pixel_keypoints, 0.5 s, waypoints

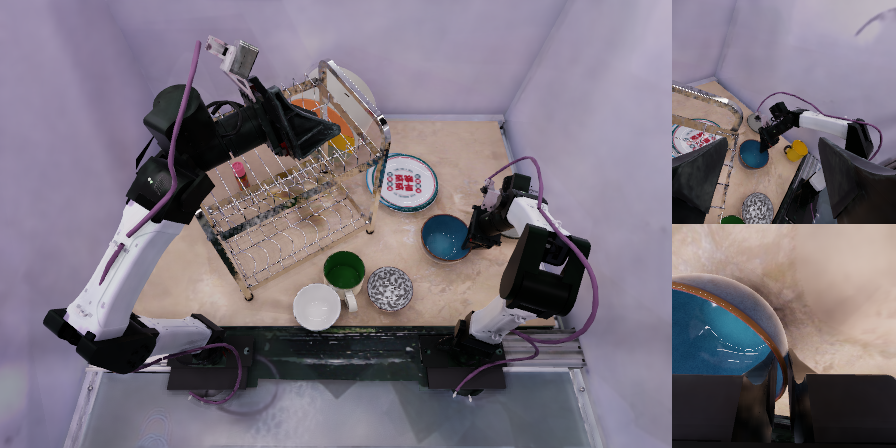R 359 55 1012, -18 22 96, 95 28 11, 7. L -27 -163 579, 85 -49 18, 42 45 -79, 88. Camera 955, 0 -49 -87

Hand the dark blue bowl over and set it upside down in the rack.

R666502450635516456642519456 L415396502497356502470333502
